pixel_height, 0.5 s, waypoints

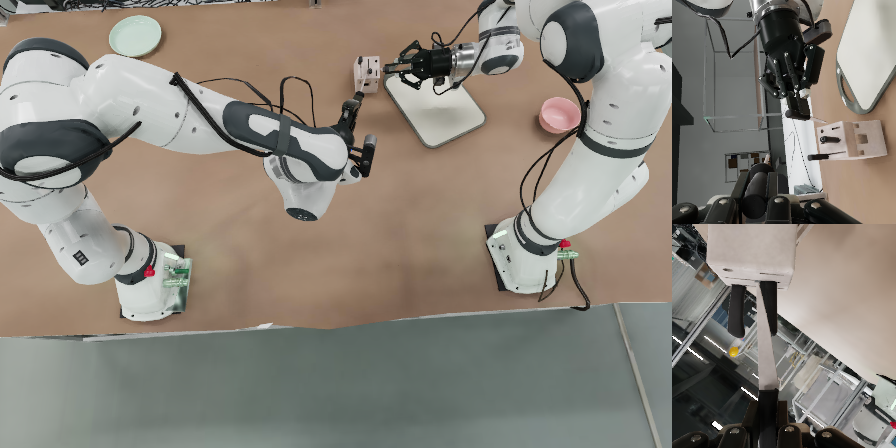R 150 883 782, -99 14 -2, 11 63 -77, 16. L 49 801 604, 35 16 92, -5 99 -15, 16. Camera 1078, 0 94 33, 100 0 0

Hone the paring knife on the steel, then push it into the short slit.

R387069189500500500484 L357103277500500500484
